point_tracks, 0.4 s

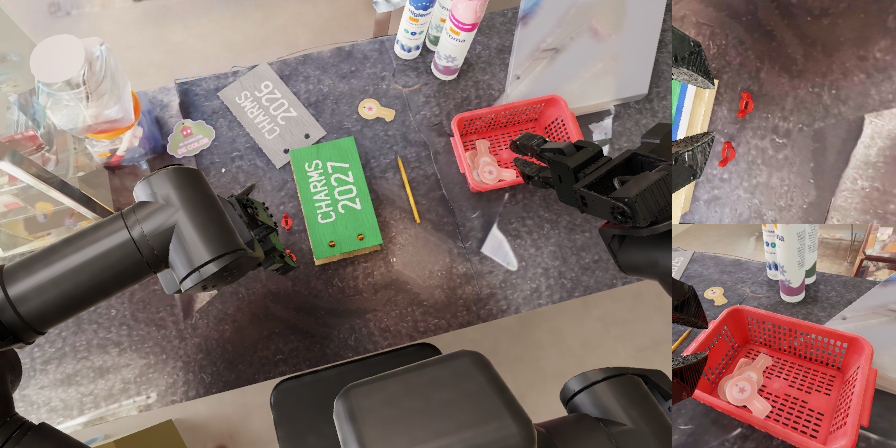R 301 -116 846, -35 -32 88, 42 79 45, 23. L -92 40 864, 20 14 97, -49 -84 22, 41. Camera 931, 0 -26 -97
0: (568.7, 171.1, 0.740)
1: (511.4, 143.7, 0.836)
2: (518.3, 165.6, 0.856)
10: (258.1, 239.2, 0.748)
11: (274.0, 232.0, 0.871)
12: (290.8, 262.3, 0.858)

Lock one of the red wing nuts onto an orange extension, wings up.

0: (568.5, 171.2, 0.740)
1: (511.3, 143.6, 0.836)
2: (518.2, 165.8, 0.856)
10: (278.3, 233.6, 0.760)
11: (282.5, 233.3, 0.884)
12: (289.9, 267.5, 0.868)
